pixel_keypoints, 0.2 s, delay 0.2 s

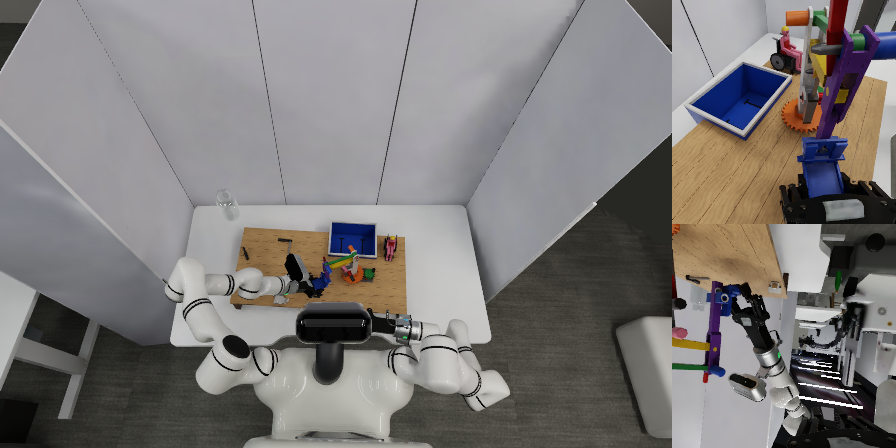R 42 296 1215, -99 -15 -1, -13 92 -36, 20. L -68 220 1428, 58 11 81, 45 78 -43, 42. Camera 1510, 2 -48 -87

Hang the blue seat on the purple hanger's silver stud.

R552653500515636499513652501 L461592499484595507481588494
